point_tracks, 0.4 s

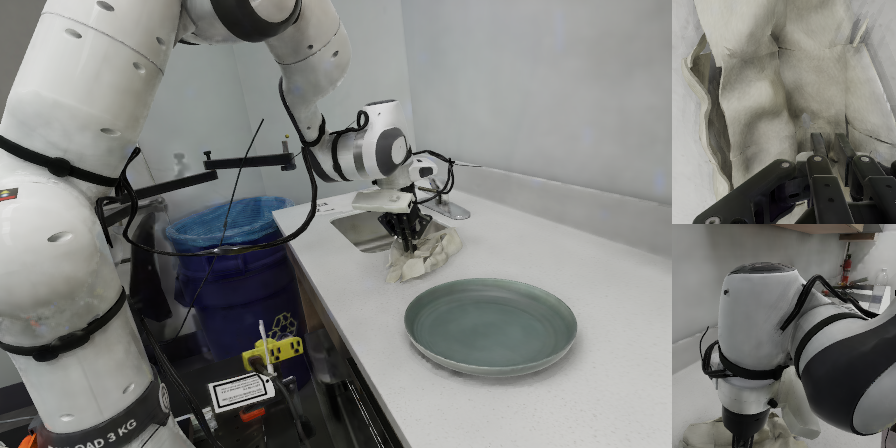R 175 54 958, 25 87 43, -79 -7 61, 13. Camera 404, -16 -94 -31
0: (400.7, 201.8, 0.907)
1: (416.4, 247.6, 0.948)
2: (403.8, 246.1, 0.969)

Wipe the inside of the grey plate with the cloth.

0: (392.2, 156.5, 0.866)
1: (407.4, 206.6, 0.908)
2: (399.9, 205.9, 0.923)
